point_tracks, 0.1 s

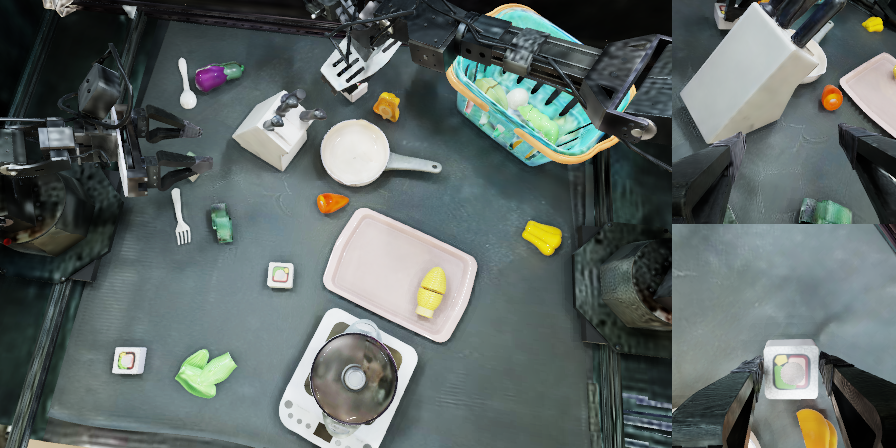R 27 -251 745, -22 2 98, 74 -65 18, 36. L -198 -112 624, 88 -12 46, 39 74 -54, 62. Camera 699, 1 -26 -96
0: (372.4, 50.5, 0.628)
1: (339.3, 88.6, 0.740)
2: (363.2, 69.6, 0.750)
10: (106.4, 150.8, 0.569)
11: (205.9, 166.1, 0.602)
12: (193.6, 129.3, 0.646)

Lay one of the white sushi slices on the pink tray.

0: (372.5, 41.9, 0.612)
1: (339.3, 78.5, 0.724)
2: (359.0, 63.0, 0.733)
10: (106.6, 150.8, 0.569)
11: (206.0, 166.2, 0.602)
12: (193.8, 129.3, 0.646)
